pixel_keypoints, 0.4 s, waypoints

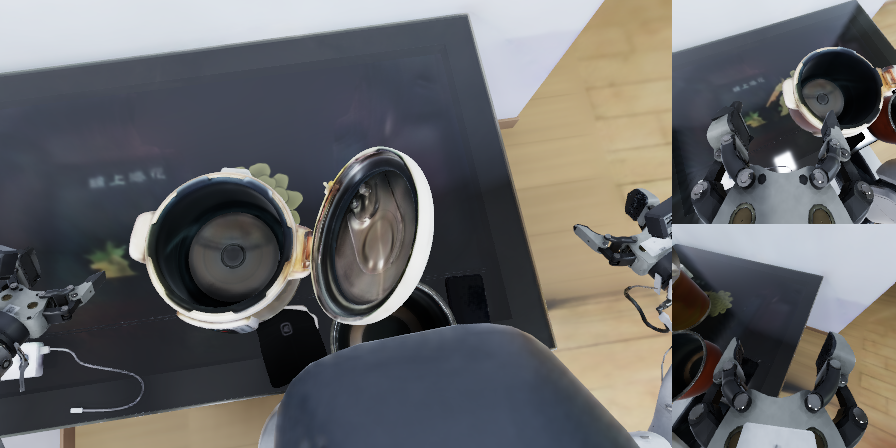R 426 -22 743, -48 -67 57, 86 -48 16, 104. L -398 63 694, 25 -61 75, 96 23 -13, 98. Camera 1027, 0 -27 -96

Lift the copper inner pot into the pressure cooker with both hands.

R817559502721511510780456510 L192635514285560509221533514
